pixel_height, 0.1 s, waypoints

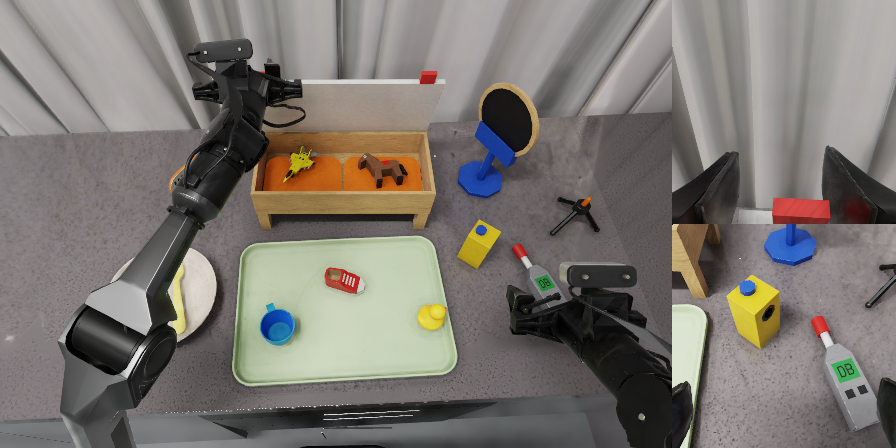R 298 550 226, -1 62 78, 100 0 2, 99. L -134 440 564, -4 28 96, 100 0 5, 44. Camera 722, -1 85 53, 100 1 0

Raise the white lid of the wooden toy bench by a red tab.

R550294171500500501501 L261062306512511498505
